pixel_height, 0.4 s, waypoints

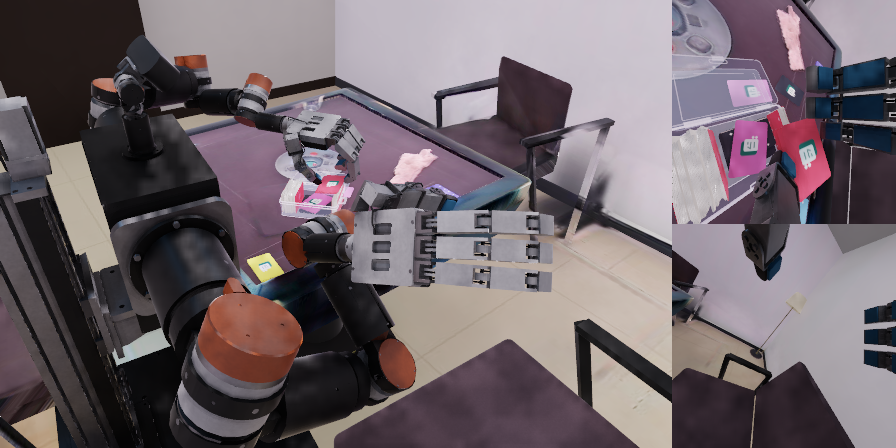R 196 418 600, 82 36 46, -48 -2 88, 140, tips -102 -34 150, -163 -199 128, -134 -218 126, -105 -236 123. L -12 657 1157, 22 97 10, 97 -22 5, 27, tips -100 62 138, -107 128 140, -60 109 119, -32 120 108. Camera 768, 0 57 82, 100 0 0

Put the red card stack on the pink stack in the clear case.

Ri500500500m500500500r499499499 L320175100499500498498t500500500i500500500m500500500r500499499
